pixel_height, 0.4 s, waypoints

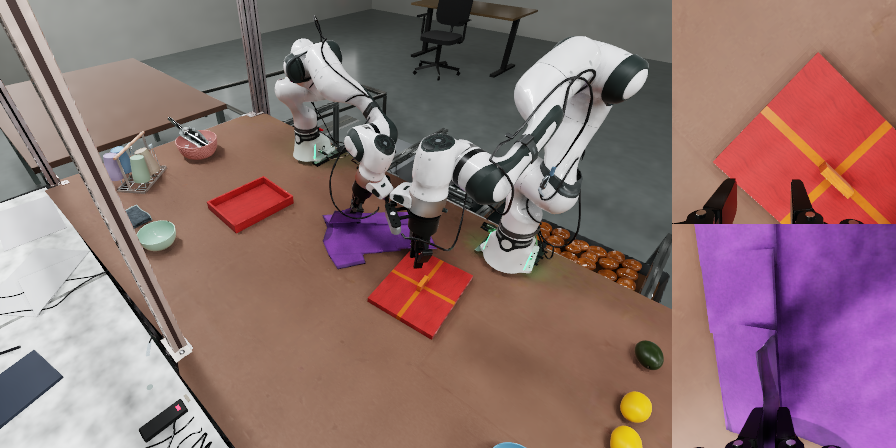R 64 857 1104, -22 93 29, 3 30 -95, 11. L 218 727 714, 0 100 0, -9 0 100, 37. Camera 972, 0 64 76, 100 0 0

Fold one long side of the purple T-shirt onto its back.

R353208122498500499529 L403255220501495500499
